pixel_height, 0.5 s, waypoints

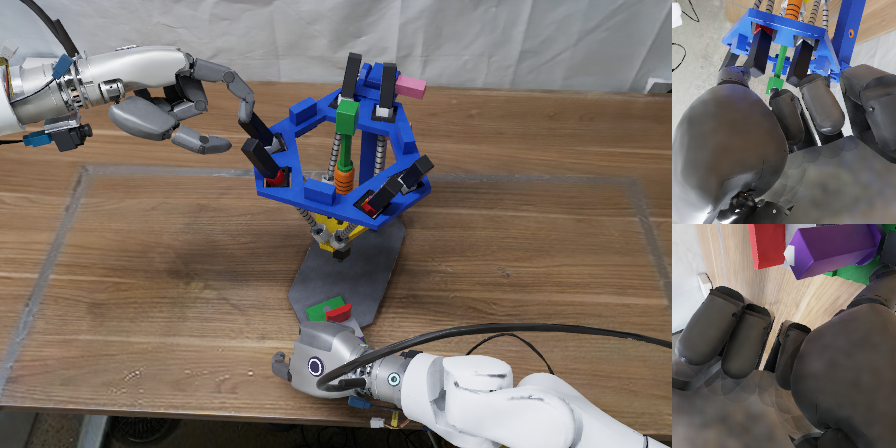R -16 805 378, 1 80 60, 94 19 -27, 88, tips -43 -117 235, -42 -225 236, -7 -141 131, 15 -145 126, 32 -144 124. L -111 468 493, 73 64 -23, 49 -25 84, 29, tips -49 141 237, -47 178 237, -18 134 146, 1 139 144, 16 150 121. Camera 853, 0 79 61, 100 -1 0

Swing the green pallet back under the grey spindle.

R371341061524500549502t500500500i500500500r500500500l500500500 L233130385500500500502i500499500
